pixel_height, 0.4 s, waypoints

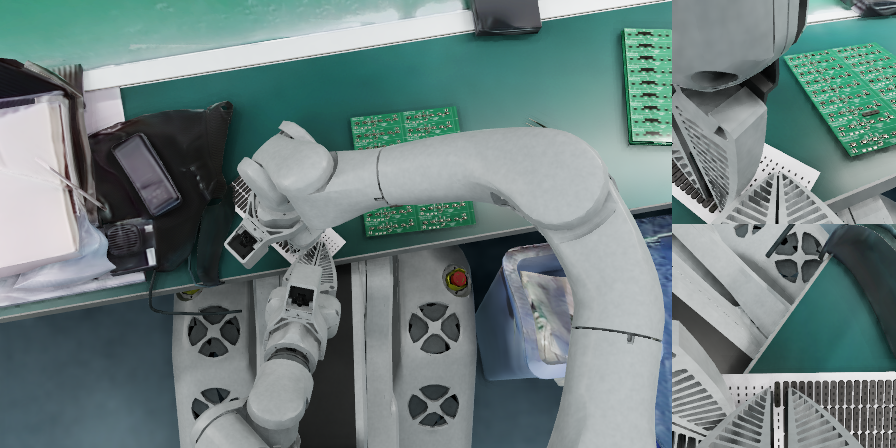R -60 1244 331, 0 100 0, -72 0 69, 10. L -17 1244 319, 15 61 78, 98 0 -19, 0. Camera 1261, 1 96 28, 100 -1 0

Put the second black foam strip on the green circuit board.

R291244017500500500490 L319250017
